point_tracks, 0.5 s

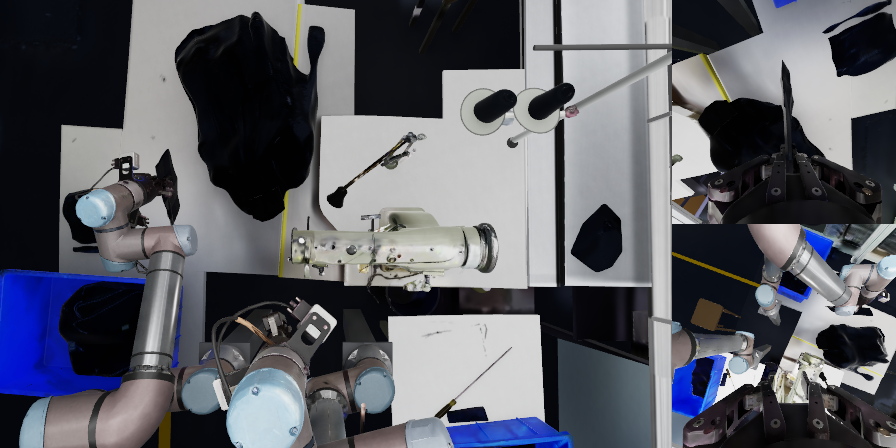R -80 206 734, -2 4 100, -33 -94 3, 44. L -488 -128 1216, 13 -32 94, -94 -34 1, 11. Camera 1485, 2 -4 -100
0: (282.5, 363.6, 0.614)
1: (295.8, 361.3, 0.733)
2: (283.5, 325.9, 0.735)
10: (141.7, 189.6, 1.104)
11: (160.1, 177.3, 1.216)
12: (170.2, 181.0, 1.216)

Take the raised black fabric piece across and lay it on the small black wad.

0: (282.5, 363.7, 0.614)
1: (295.8, 361.4, 0.733)
2: (283.5, 325.9, 0.735)
10: (107.8, 208.5, 1.206)
11: (124.3, 199.6, 1.322)
12: (130.8, 199.9, 1.322)
